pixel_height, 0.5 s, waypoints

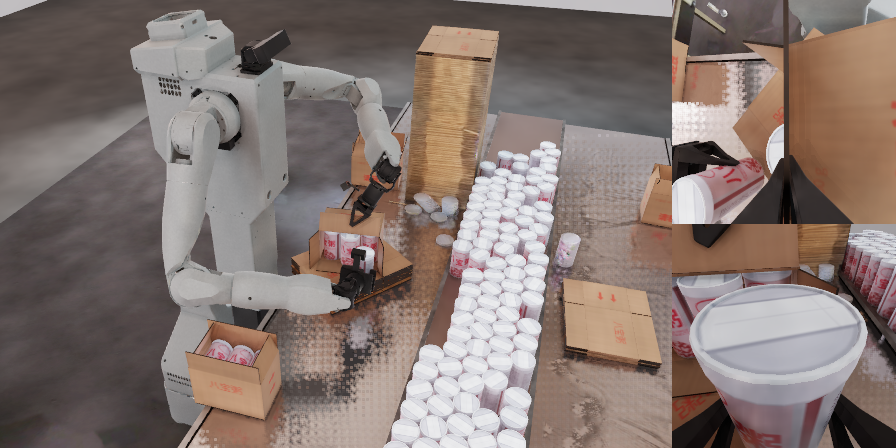R 85 1209 1503, 29 27 92, 95 2 -31, 63. L 55 1125 1650, -56 78 -27, 16 43 89, 3. Camera 1353, 0 56 83, 100 0 0

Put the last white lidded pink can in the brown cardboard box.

R345265151502487499485 L353223229500500500497
